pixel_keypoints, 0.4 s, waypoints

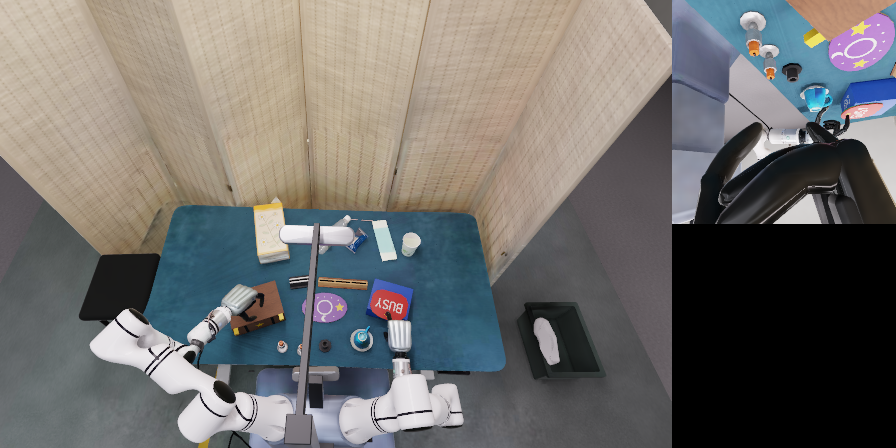R 190 376 1372, -53 -8 85, 5 -100 -6, 62, tips -27 92 126, -41 141 140, -43 79 93, -54 79 74, -68 84 61. L -265 296 1243, 66 59 47, 39 -80 45, 34, tips 31 93 120, 53 123 136, 49 78 87, 63 78 74, 72 83 55. Camera 1402, 2 -56 -83

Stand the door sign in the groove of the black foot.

R572661502550658501550633502t501503497i500495500r500500500 L394604500427617502418643498t499501498
